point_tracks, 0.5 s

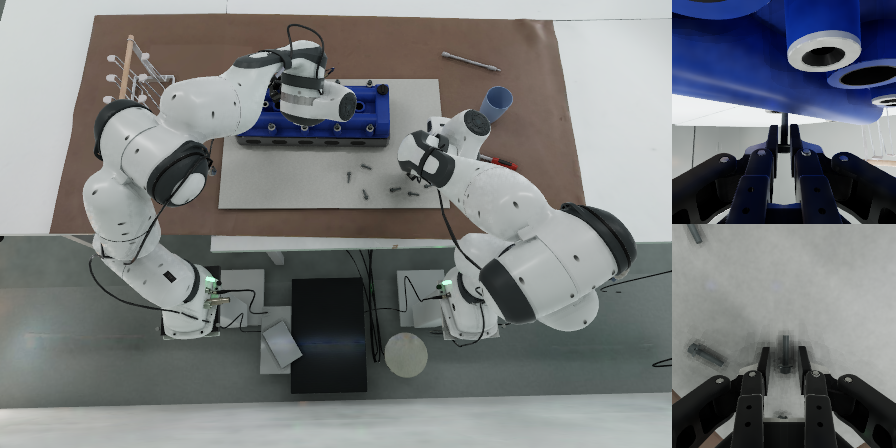R 230 -158 1222, -25 20 95, 68 -66 32, 27. L -182 -427 1200, -63 -43 65, -70 68 -22, 12. Camera 1149, 0 -29 -96
0: (430.8, 157.7, 1.109)
1: (407.2, 176.7, 1.215)
2: (416.8, 167.0, 1.230)
10: (297.3, 88.3, 1.122)
11: (270.5, 83.3, 1.197)
12: (278.5, 76.7, 1.204)

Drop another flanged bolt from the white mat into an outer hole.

10: (299.0, 88.3, 1.130)
11: (273.8, 82.4, 1.206)
12: (278.7, 78.3, 1.211)
